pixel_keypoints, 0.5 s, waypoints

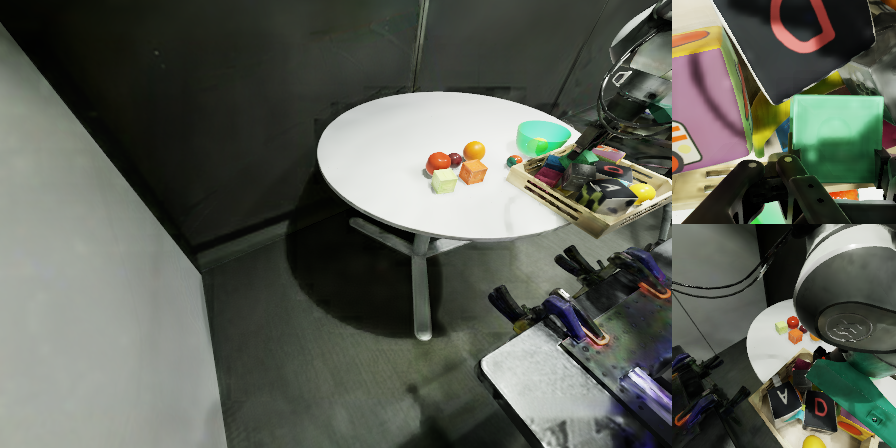R 694 -198 768, -20 66 72, -88 21 -43, 48. Camera 556, -7 -69 -72

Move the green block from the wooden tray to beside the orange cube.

R804287398760358401755359422
